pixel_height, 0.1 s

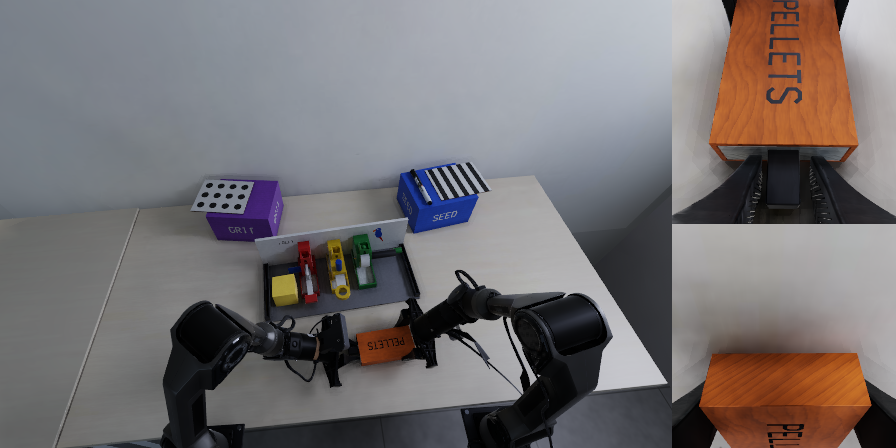R 143 857 293, -50 86 -7, 15 0 -99, 72. L 14 862 270, 75 65 11, 14 1 -99, 29. Camera 874, -2 79 62, 100 3 0

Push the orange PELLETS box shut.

R404341016500504499471 L358350013500499499501
